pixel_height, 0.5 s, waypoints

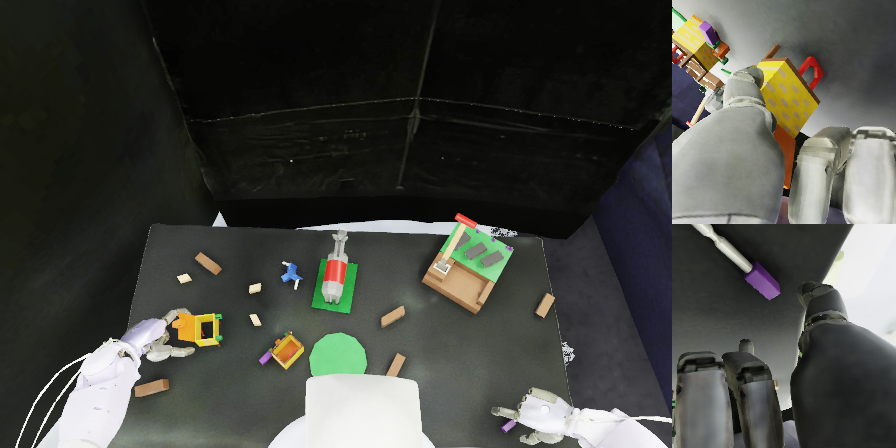R 443 1233 118, -16 99 -4, 69 8 -72, 66, tips -50 -65 199, -47 -141 197, -18 -81 94, 4 -77 91, 19 -89 78. L -385 1229 328, 60 79 8, -25 10 96, 84, tips -57 56 197, -56 154 196, -19 77 97, 5 76 97, 19 85 80. Camera 1285, 1 88 48, 100 -1 0

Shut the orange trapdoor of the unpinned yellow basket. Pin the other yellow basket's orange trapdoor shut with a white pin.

R513424045500499499465t505489499i505512499 L187336053500500500502t500500500i500500500
